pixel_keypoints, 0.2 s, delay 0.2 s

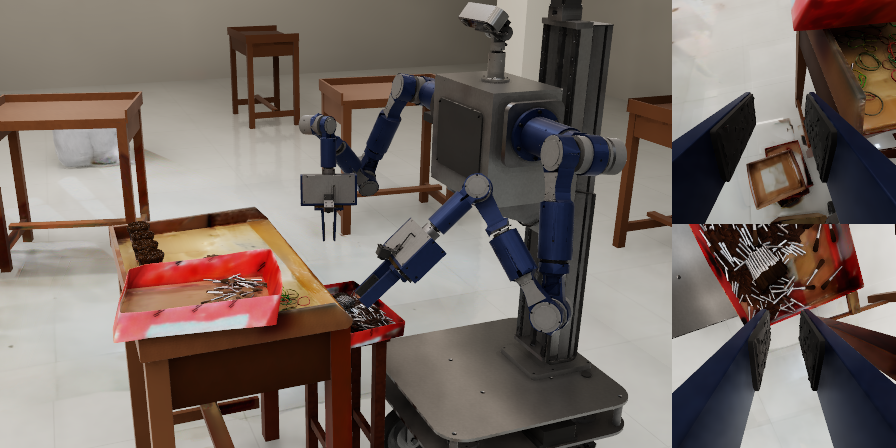R -19 33 2170, 1 99 17, -100 1 -2, 21. L 59 140 1545, -71 70 7, -17 -26 95, 36. Camera 759, 0 -94 -34

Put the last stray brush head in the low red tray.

R493454500501518500484518500 L563547499518605499524620495
